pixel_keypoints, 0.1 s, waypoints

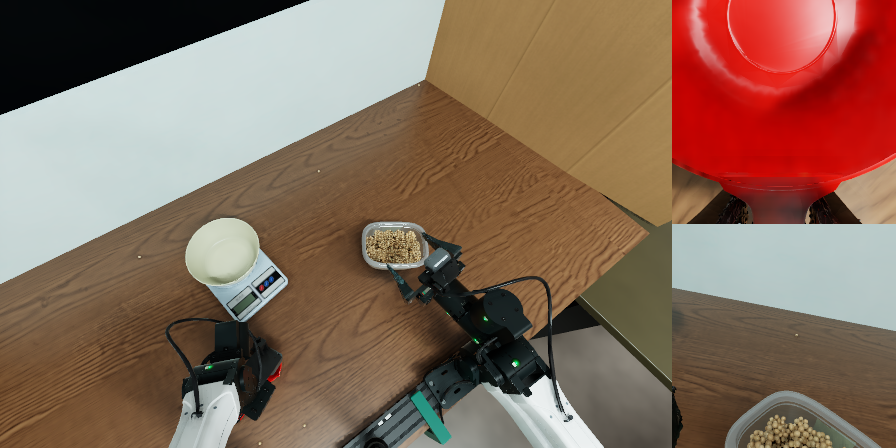R 145 59 613, -62 -67 41, 76 -65 9, 92. L -179 356 661, -5 51 86, 88 43 -20, 20. Camera 771, 1 -45 -89

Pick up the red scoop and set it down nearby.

R620614500 L406742500422752503414744498
